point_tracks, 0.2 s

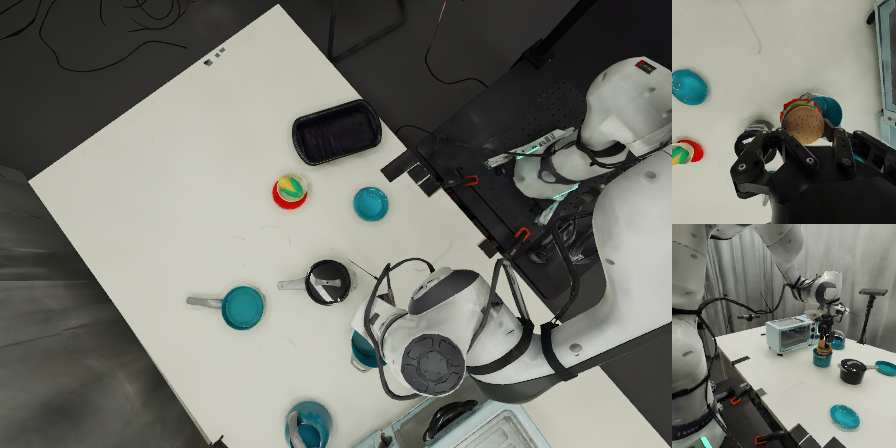R 108 221 685, 0 17 98, 17 97 -17, 62. Camera 869, 0 -14 -99
0: (394.7, 332.9, 0.566)
1: (380.9, 304.7, 0.692)
2: (388.2, 342.5, 0.678)

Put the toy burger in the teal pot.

0: (387.4, 368.4, 0.561)
1: (377.1, 340.9, 0.682)
2: (380.3, 360.6, 0.676)
